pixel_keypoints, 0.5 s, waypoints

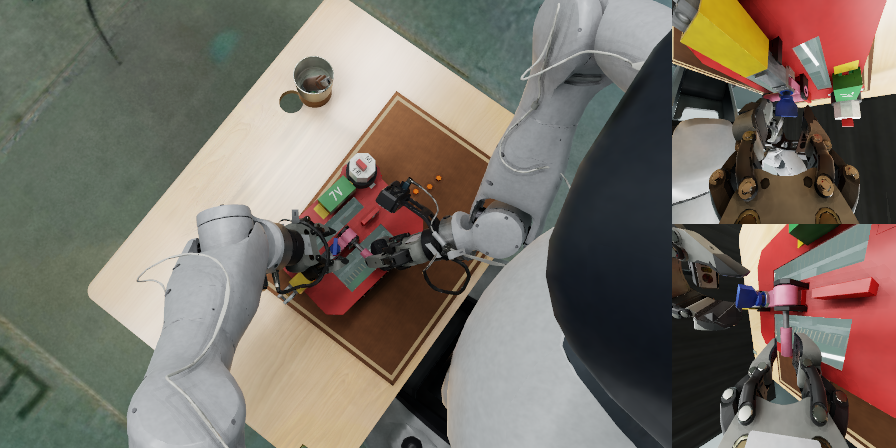R 67 63 1026, -81 24 53, 45 -33 83, 21. L -7 42 986, 57 6 82, -22 -95 22, 44. Camera 1109, 0 -17 -98

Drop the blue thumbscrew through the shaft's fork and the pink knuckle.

R596530500533558502540547498 L471539481485515499512556496
